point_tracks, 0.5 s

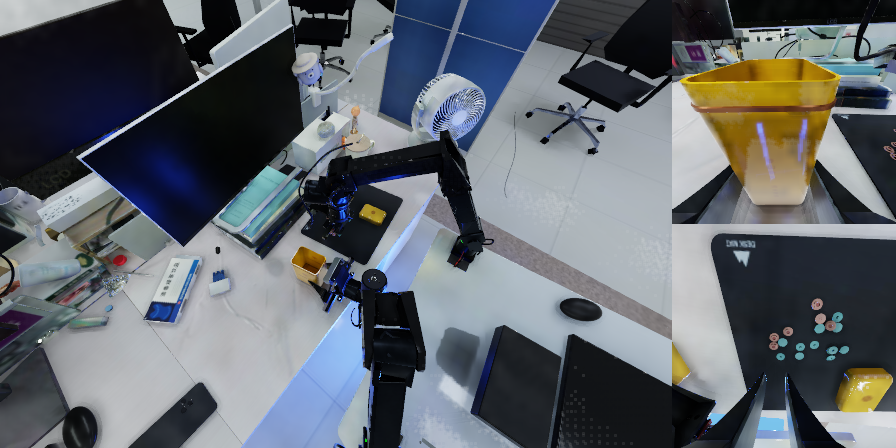R 10 16 796, 1 53 85, 50 -74 45, 21. L -57 147 727, -88 -30 36, 45 -76 47, 58. Camera 735, 0 -52 -85
0: (339.2, 207.2, 0.694)
1: (336.1, 233.8, 0.787)
2: (342.3, 224.4, 0.805)
10: (353.7, 290.1, 0.684)
11: (322.9, 262.8, 0.746)
12: (310.0, 285.4, 0.709)

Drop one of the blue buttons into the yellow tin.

0: (339.7, 208.8, 0.702)
1: (336.4, 234.9, 0.794)
2: (342.6, 225.6, 0.813)
10: (353.5, 290.9, 0.687)
11: (320.2, 269.2, 0.742)
12: (313.8, 279.8, 0.724)
